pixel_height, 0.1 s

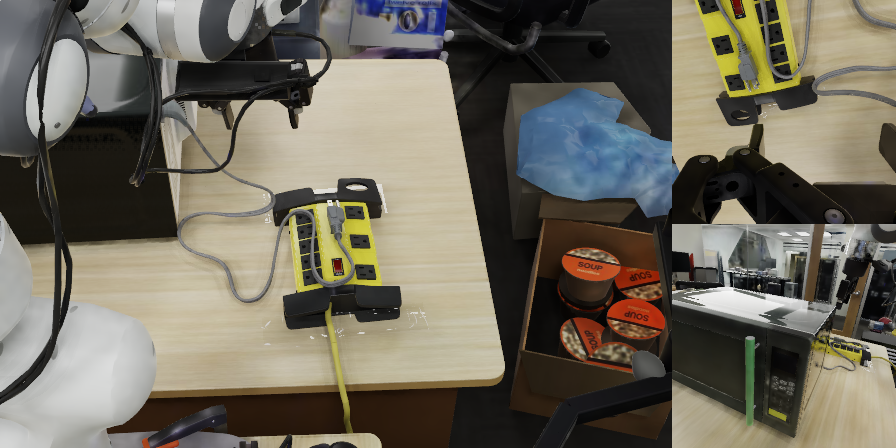R -94 850 958, 12 99 11, -99 11 11, 81. Camera 1087, 0 74 68, 100 0 0

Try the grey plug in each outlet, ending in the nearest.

R295141210501499500493
